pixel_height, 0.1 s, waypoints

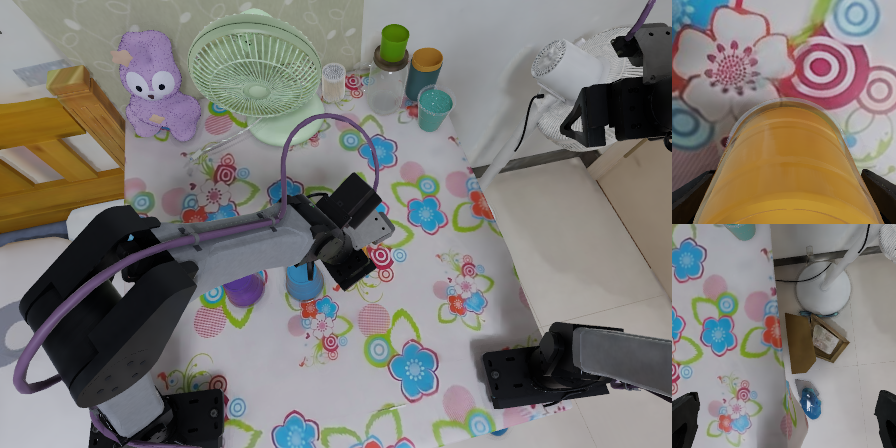R 347 400 327, -9 89 44, 99 3 13, 89. L 24 674 245, 27 95 17, 54 0 -84, 71. Camera 715, 0 91 42, 100 0 0

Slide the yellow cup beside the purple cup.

R603124315500501500499 L346248042501500500497
